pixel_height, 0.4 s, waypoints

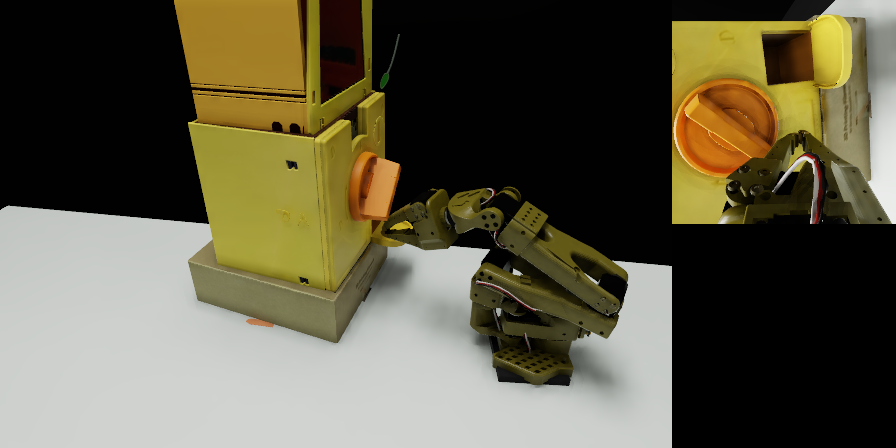R 49 310 537, -73 40 55, 31 91 -26, 0. Camera 446, -3 50 86, 100 5 0

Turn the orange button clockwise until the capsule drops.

R381206169504488506500
